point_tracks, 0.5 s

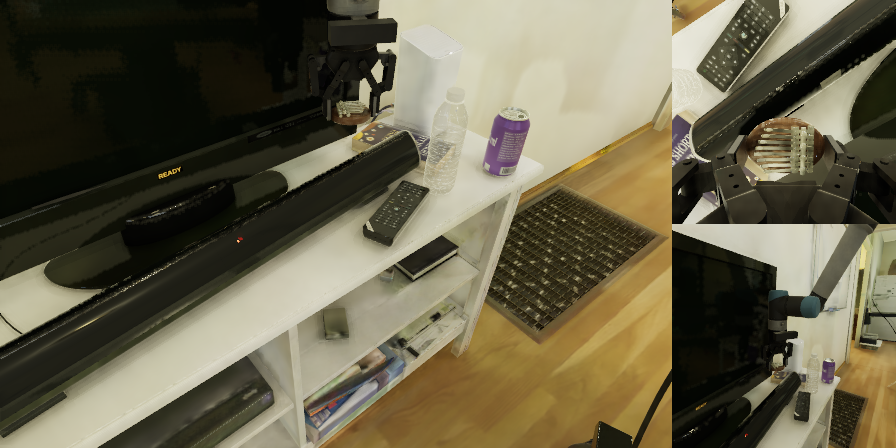R 25 -192 723, 0 77 64, -99 11 -13, 66. Camera 768, 1 -77 -64
0: (352.4, 35.1, 0.646)
1: (375.5, 108.1, 0.729)
2: (325.5, 111.8, 0.718)

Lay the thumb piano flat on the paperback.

0: (429.6, 11.2, 0.711)
1: (439.7, 84.9, 0.778)
2: (405.0, 77.0, 0.807)
